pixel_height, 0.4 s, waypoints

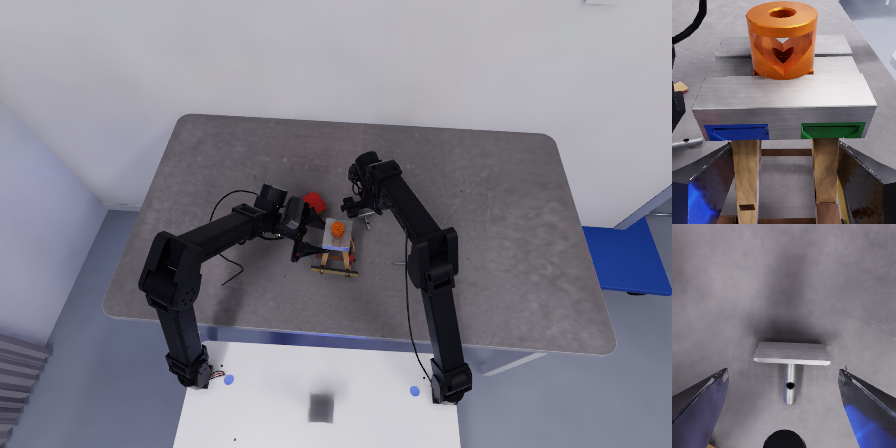R 91 912 576, -10 97 20, 95 4 30, 69. L -21 848 445, 91 39 -13, -14 1 -99, 61. Camera 973, 0 86 50, 100 0 0

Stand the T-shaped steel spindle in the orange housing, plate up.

R366212052501501497502 L327241122499499502459
